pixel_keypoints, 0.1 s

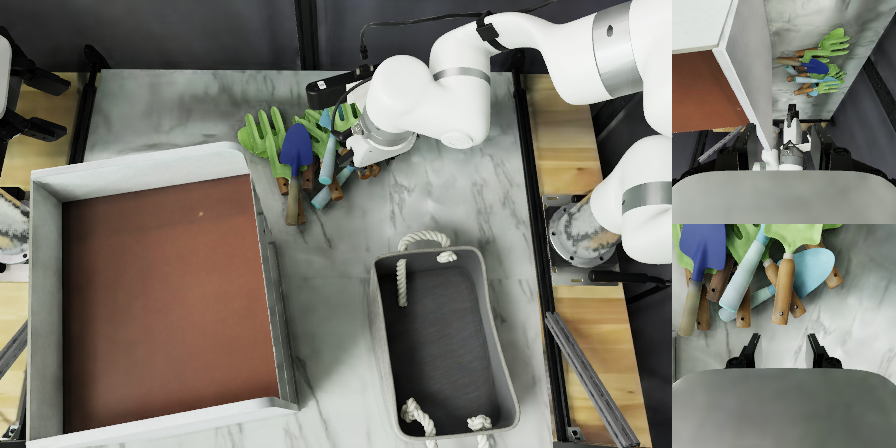R 66 -108 950, -6 22 97, 93 -34 13, 42. L -323 -132 629, 61 19 77, -8 -95 29, 51. Camera 1007, 0 -34 -94

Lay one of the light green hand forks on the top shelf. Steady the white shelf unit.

R540370511517416511548405508 L112310491212327491210404490
